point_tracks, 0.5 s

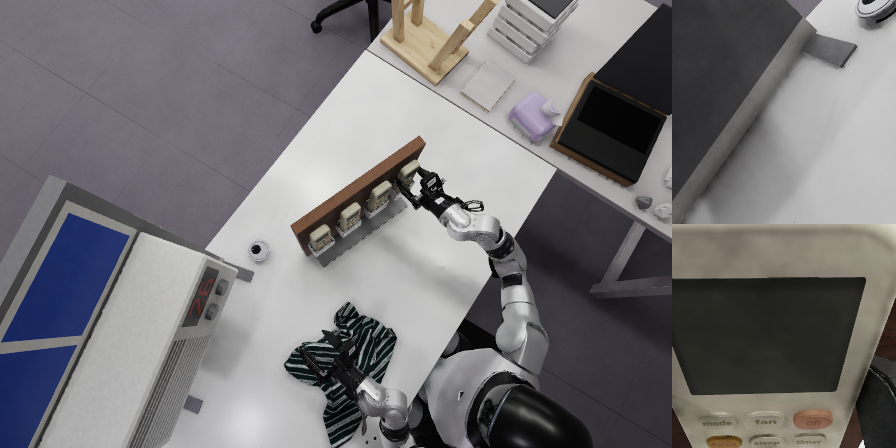R 166 -114 898, -56 -68 48, 81 -58 13, 46. L -48 268 875, -73 -57 37, 59 -25 77, 77. Camera 1089, 0 -23 -97
0: (443.4, 208.8, 0.840)
1: (396.4, 183.0, 0.893)
2: (418.8, 166.9, 0.902)
10: (354.2, 380.6, 0.831)
11: (327.7, 332.3, 0.913)
12: (300.5, 353.0, 0.838)

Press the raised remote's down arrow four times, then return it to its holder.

0: (444.4, 208.4, 0.842)
1: (405.2, 177.1, 0.899)
2: (412.0, 172.2, 0.901)
10: (354.3, 380.6, 0.830)
11: (327.7, 332.2, 0.913)
12: (300.4, 353.1, 0.838)
